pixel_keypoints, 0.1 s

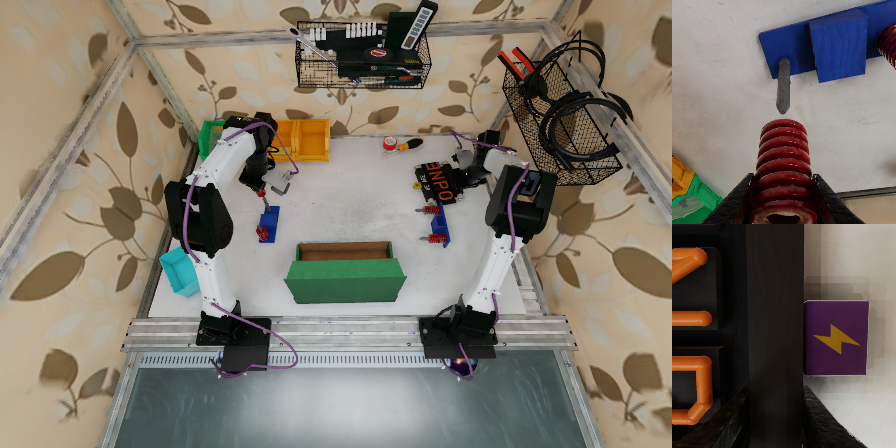R 429 -140 990, -3 16 99, 99 -16 5, 24. L -240 -118 860, -22 39 89, -29 85 -44, 29. Camera 840, -4 -48 -87

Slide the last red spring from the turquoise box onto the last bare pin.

R638424500617441501623441499 L422411509422449515425441500
